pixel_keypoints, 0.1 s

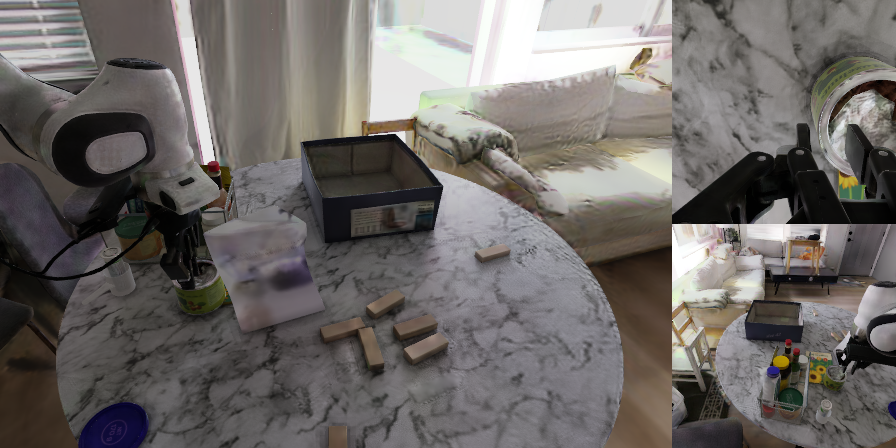R -244 88 706, -1 83 56, -7 -56 83, 28. Camera 571, 1 -82 -57

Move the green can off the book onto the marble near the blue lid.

R344498516354601513360570518
